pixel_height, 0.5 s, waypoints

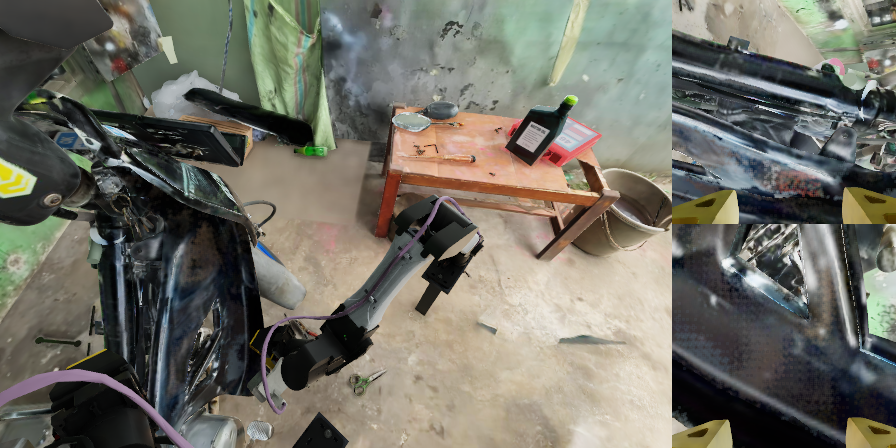R -161 707 172, -86 48 17, -39 -84 39, 43. L -259 390 61, -63 49 60, -15 -84 52, 39. Camera 1151, 0 81 58, 100 0 0

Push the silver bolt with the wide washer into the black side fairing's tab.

R229371446539509510501 L067425784479503525501
